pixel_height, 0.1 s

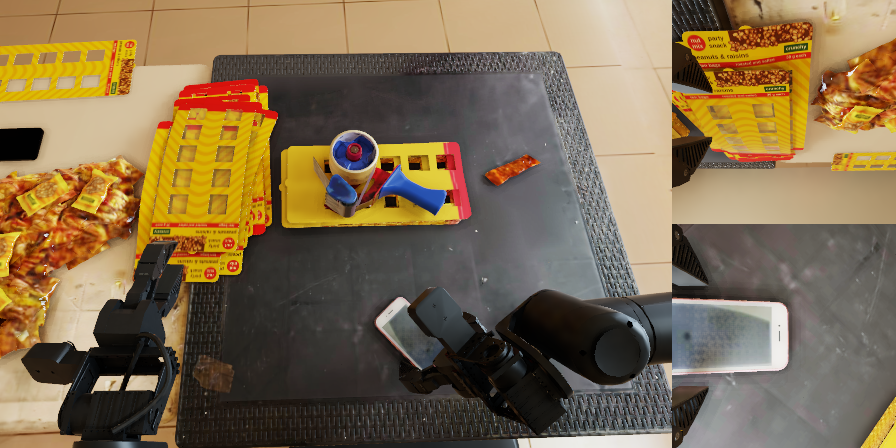R 150 737 89, -22 95 23, 73 0 68, 90. L -252 629 207, 1 53 85, 1 -85 53, 41. Camera 749, 0 92 39, 100 0 0

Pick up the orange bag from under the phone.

R432345035501506499500 L170258120500500500501
